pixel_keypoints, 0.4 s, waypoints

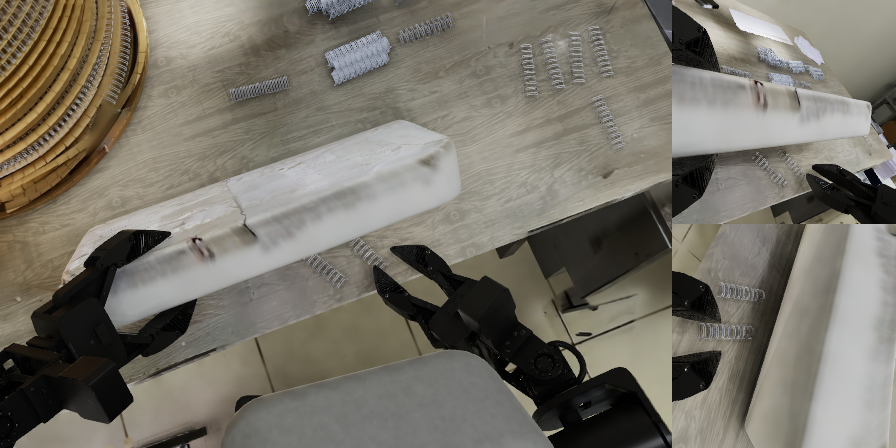R 68 49 858, -62 -46 64, 70 -70 16, 28. L -174 44 744, 57 -49 66, 31 87 38, 72. Camera 869, -4 -27 -96

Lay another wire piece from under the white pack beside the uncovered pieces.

R604622529528568527549534526 L260652500357594493335521507
